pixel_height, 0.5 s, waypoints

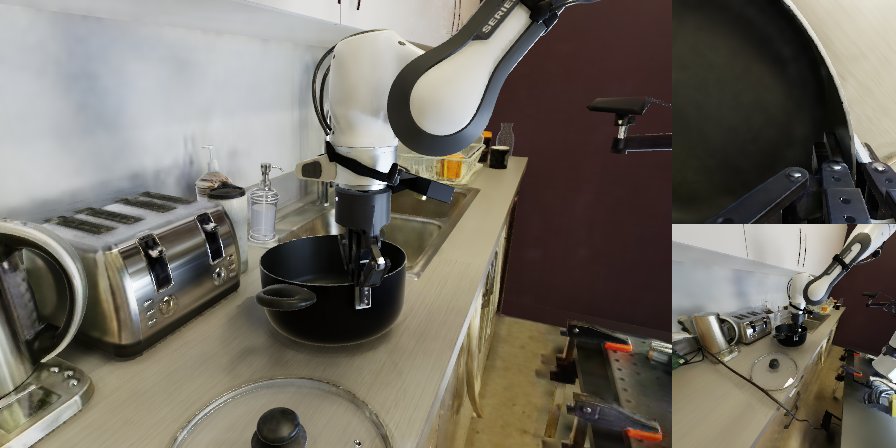R 36 299 537, 0 100 -4, 33 -4 -94, 5. Camera 396, 0 33 94, 100 0 0

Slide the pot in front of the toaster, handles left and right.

R352306083504502500495
